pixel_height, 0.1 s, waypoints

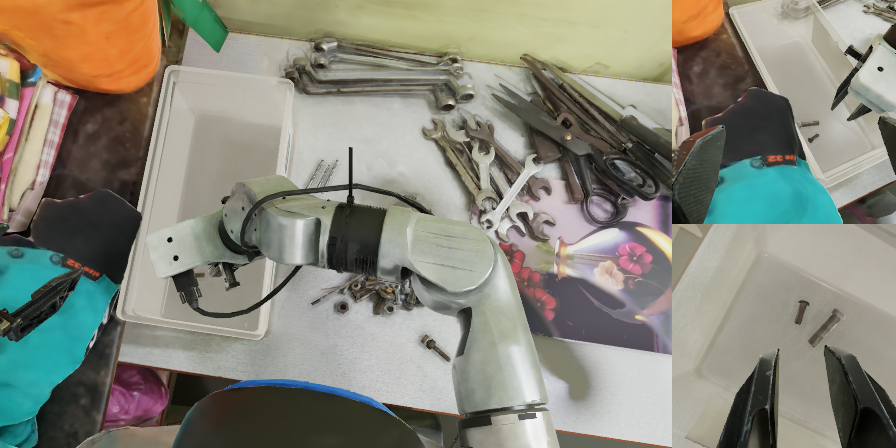R -151 621 125, -49 86 -13, -36 -7 93, 23. L -269 458 99, 43 59 68, 86 -5 -50, 82. Camera 722, 0 96 27, 100 0 0

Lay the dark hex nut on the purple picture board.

R257287148494471486501 L034254263
